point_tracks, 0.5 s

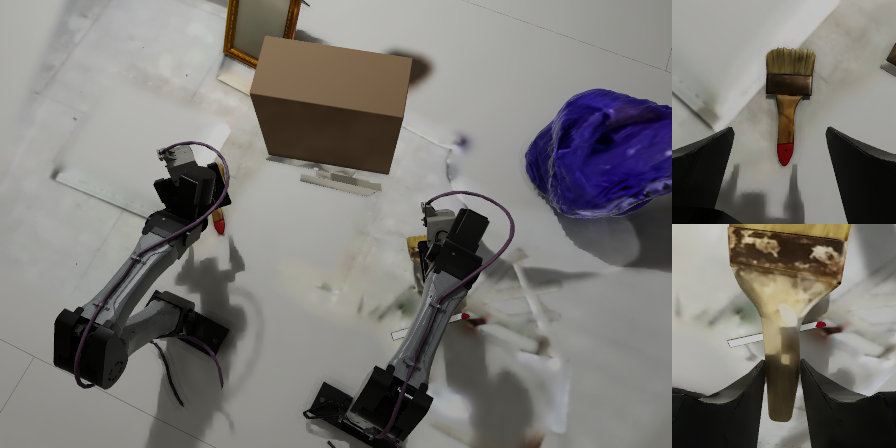R 219 120 1016, 7 8 99, 99 -12 -6, 32. L -318 -72 1109, -24 -51 83, 95 -30 9, 86. Camera 1178, 0 -30 -95
0: (447.8, 282.9, 0.897)
1: (426.5, 281.8, 1.018)
2: (450.8, 279.1, 1.015)
10: (199.5, 218.7, 1.009)
11: (221.4, 186.2, 1.113)
12: (176.8, 199.8, 1.104)

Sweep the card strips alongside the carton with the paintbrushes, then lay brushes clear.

0: (468.8, 307.6, 0.885)
1: (448.5, 304.3, 1.004)
2: (457.7, 302.5, 1.004)
10: (199.4, 218.6, 1.009)
11: (221.5, 186.2, 1.114)
12: (176.7, 199.8, 1.104)
